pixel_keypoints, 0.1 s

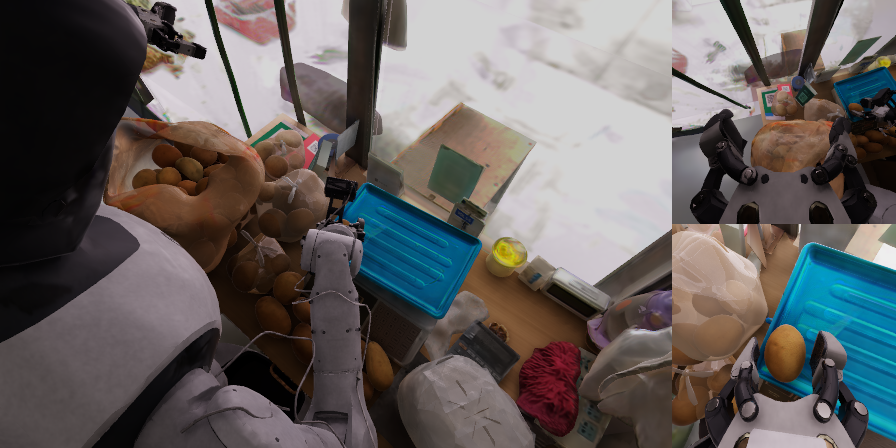R 16 4 951, 10 -22 97, 98 18 -6, 73. L -287 -370 786, 66 -11 75, 61 67 -43, 120. Camera 958, 0 -53 -85

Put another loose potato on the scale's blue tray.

R501522499486497499527509499
